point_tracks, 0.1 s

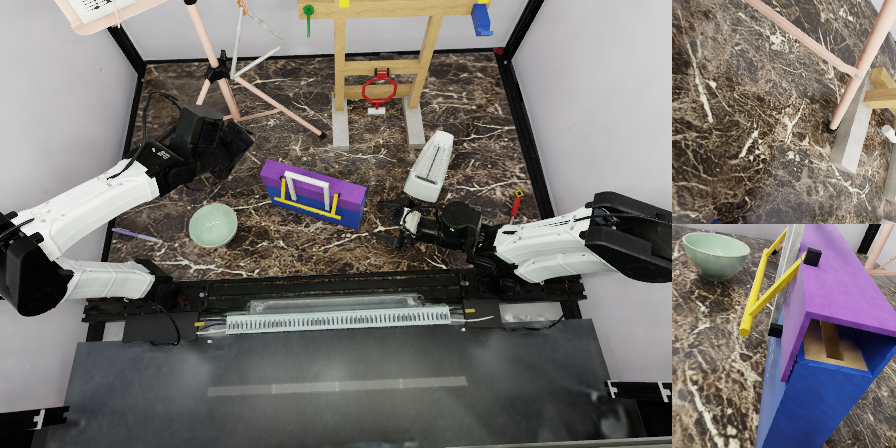R 95 -12 833, -90 -24 37, 30 -94 14, 69. L -216 -178 841, 29 -35 89, 65 -61 -45, 71. Camera 878, -1 -38 -92
0: (430.7, 231.5, 0.789)
1: (372.3, 237.2, 0.827)
2: (383.6, 200.2, 0.839)
10: (210.6, 155.7, 0.734)
11: (252.5, 131.8, 0.821)
12: (231.2, 159.9, 0.862)

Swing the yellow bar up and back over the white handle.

0: (430.3, 239.6, 0.782)
1: (372.1, 241.0, 0.832)
2: (385.6, 200.8, 0.819)
10: (209.3, 152.8, 0.744)
11: (255.7, 138.6, 0.838)
12: (235.8, 171.2, 0.870)
